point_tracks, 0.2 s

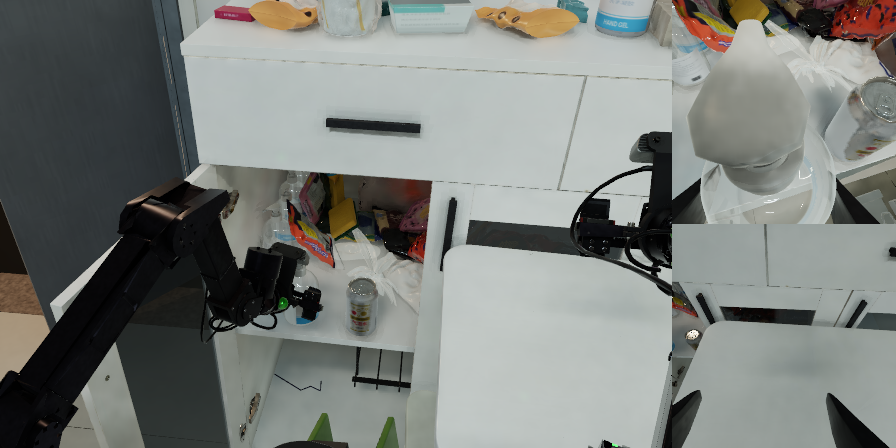R 336 7 667, 12 -6 99, 99 9 -12, 88. L -75 136 1185, 37 2 93, 90 25 -37, 73. Camera 609, 0 -83 -56
0: (685.6, 239.9, 0.548)
1: (586.6, 226.0, 0.673)
2: (687.6, 234.4, 0.661)
10: (269.2, 298.4, 1.074)
11: (318.9, 299.5, 1.168)
12: (277.8, 285.8, 1.202)

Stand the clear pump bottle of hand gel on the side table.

0: (685.6, 239.9, 0.548)
1: (586.5, 226.0, 0.673)
2: (687.8, 234.4, 0.661)
10: (269.2, 295.7, 1.059)
11: (310.8, 293.8, 1.160)
12: (287.1, 285.9, 1.180)
